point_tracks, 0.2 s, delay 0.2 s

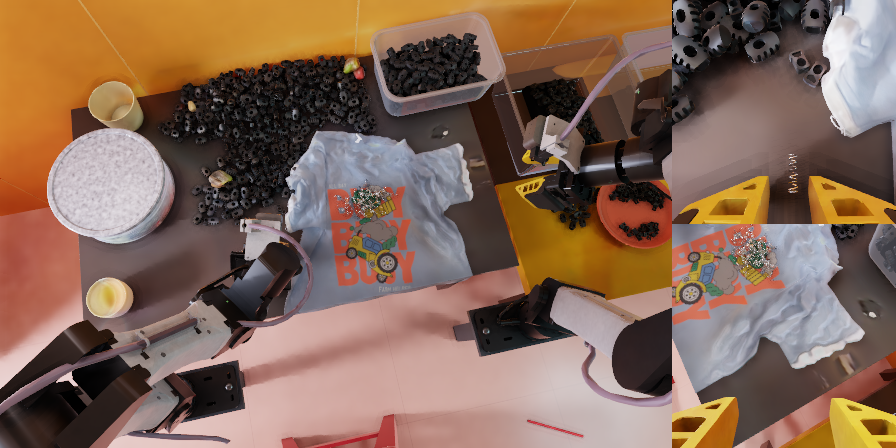R 292 -76 695, -60 3 80, 30 -91 27, 46. L -122 41 842, 4 -46 89, 100 8 0, 19. Camera 834, 0 -27 -96
0: (613.8, 163.0, 0.600)
1: (523.7, 193.6, 0.687)
2: (532.0, 155.1, 0.704)
10: (257.0, 283.9, 0.735)
11: (280.1, 247.2, 0.842)
12: (259.0, 245.5, 0.842)

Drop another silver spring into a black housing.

0: (613.7, 162.8, 0.600)
1: (523.7, 193.6, 0.687)
2: (531.9, 155.1, 0.705)
10: (259.0, 281.0, 0.737)
11: (282.5, 244.7, 0.843)
12: (261.3, 243.1, 0.843)
